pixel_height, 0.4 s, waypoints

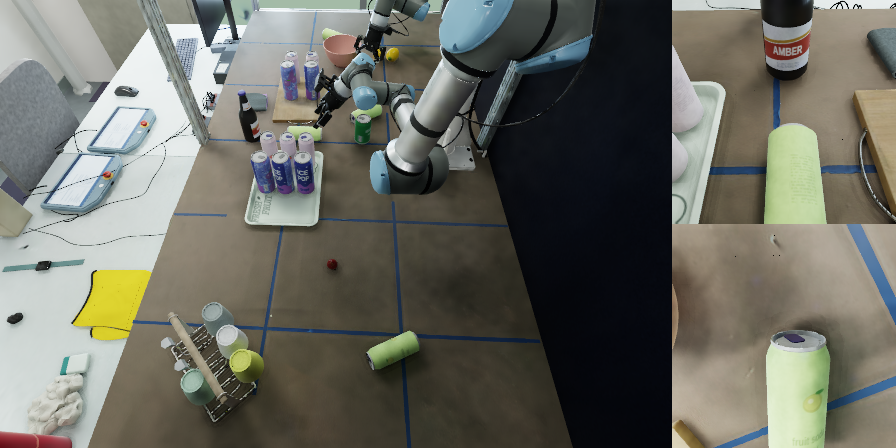R 131 908 1541, -28 94 -18, 82 14 -55, 87. L -90 911 1139, -60 80 3, 5 0 100, 88. Camera 1009, 0 82 57, 100 1 0

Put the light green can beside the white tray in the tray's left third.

R365064102500500500501 L308133030500500500499
